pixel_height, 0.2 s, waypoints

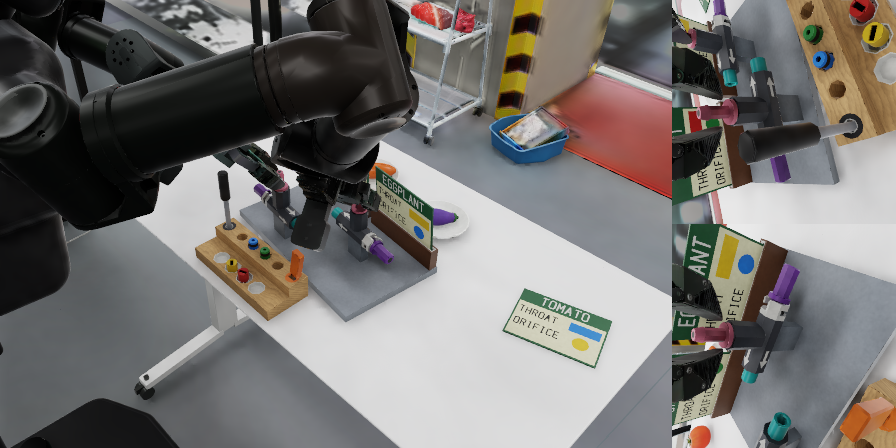R 46 744 958, 26 77 58, -91 1 41, 31. L -102 739 1027, 59 76 26, -36 -4 93, 31. Camera 890, 0 64 77, 100 -1 0

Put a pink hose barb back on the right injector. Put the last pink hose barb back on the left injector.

R357200162500500500504 L272172168500500500505
